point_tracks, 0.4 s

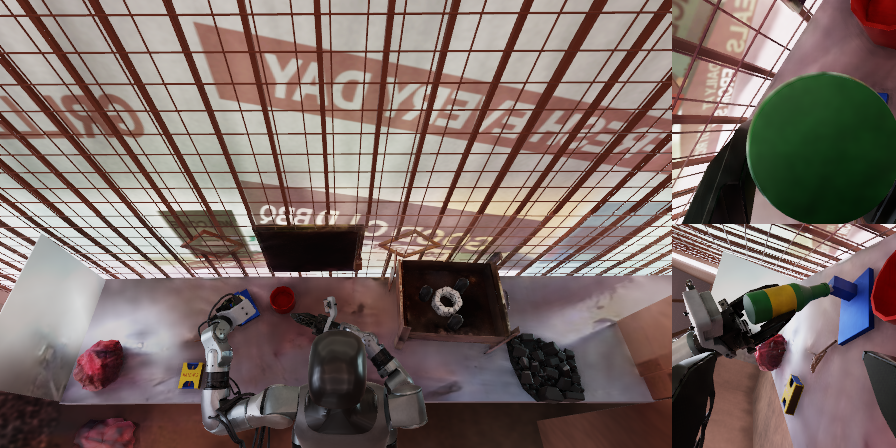R -116 277 1078, -93 -30 21, 14 24 96, 81. L -302 249 1109, 12 -28 95, 53 83 18, 43. Camera 1191, -2 -54 -84
0: (334.4, 330.4, 1.052)
1: (293.1, 316.0, 1.030)
2: (301.3, 315.9, 1.126)
10: (221.9, 325.7, 0.995)
11: (244.3, 312.2, 1.115)
12: (232.5, 296.2, 1.104)

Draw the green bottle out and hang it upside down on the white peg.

0: (334.4, 330.4, 1.052)
1: (293.1, 316.0, 1.029)
2: (301.4, 315.9, 1.127)
10: (222.2, 325.3, 0.997)
11: (240.8, 306.9, 1.114)
12: (236.6, 301.2, 1.110)
